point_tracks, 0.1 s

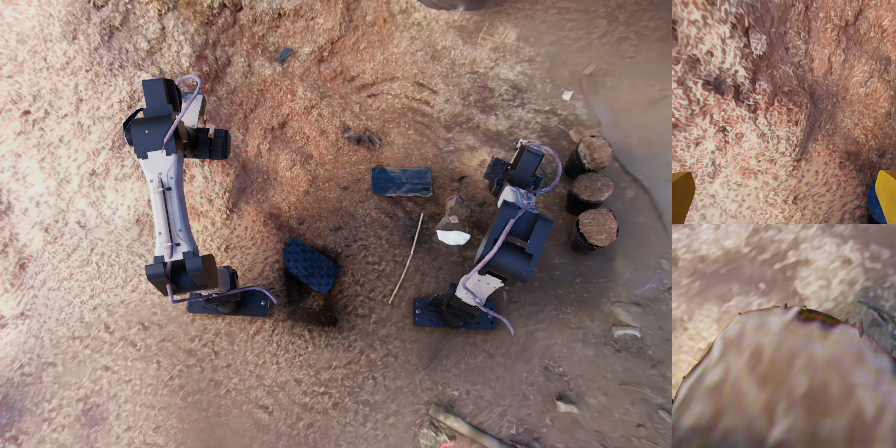R 464 -134 1294, 31 -31 90, 90 41 -16, 78. L -296 -173 1058, 4 -10 99, 100 6 -4, 94. Camera 1227, 0 -37 -93
0: (513.0, 183.7, 1.186)
1: (494.6, 165.7, 1.302)
2: (530.1, 180.3, 1.286)
10: (178.0, 139.2, 0.939)
11: (224.4, 145.0, 1.056)
12: (172.1, 141.9, 1.060)

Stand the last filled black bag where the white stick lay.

0: (515.8, 182.3, 1.153)
1: (498.0, 164.7, 1.269)
2: (532.0, 178.6, 1.254)
10: (178.0, 139.3, 0.939)
11: (224.4, 145.0, 1.056)
12: (172.1, 141.9, 1.060)
